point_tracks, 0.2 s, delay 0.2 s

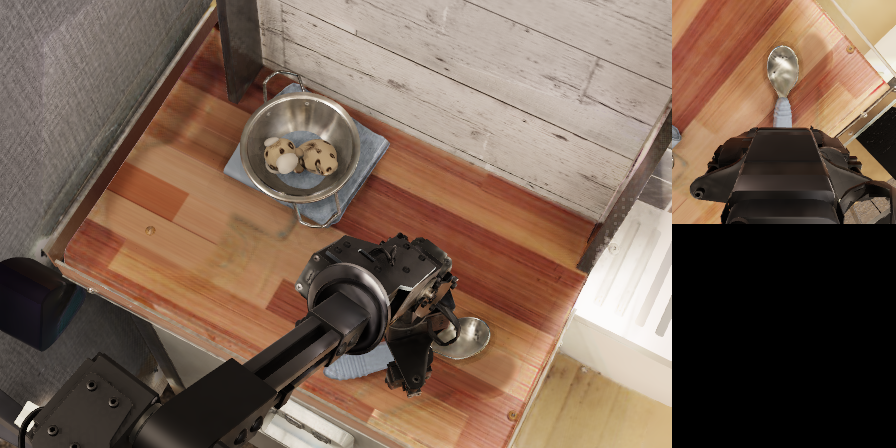R 44 88 840, 1 37 93, 26 89 -36, 43. Camera 864, 0 -37 -93
0: (401.8, 291.2, 0.728)
1: (382.9, 303.2, 0.851)
2: (406.6, 381.3, 0.828)

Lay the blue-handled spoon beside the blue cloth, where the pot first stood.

0: (400.0, 306.8, 0.760)
1: (382.1, 318.5, 0.882)
2: (402.7, 388.7, 0.861)
